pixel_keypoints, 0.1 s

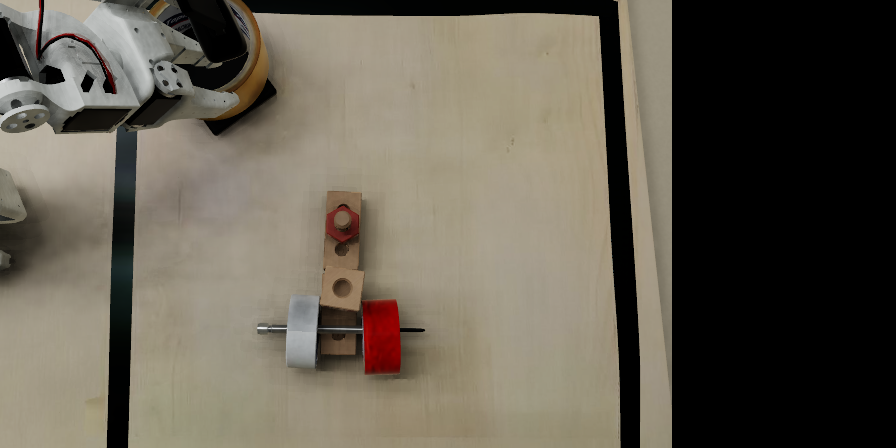R -81 -97 478, 55 -13 83, -42 -90 13, 24. Camera 549, -1 -14 -99

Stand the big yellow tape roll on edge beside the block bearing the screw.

R228280507393337505366246506
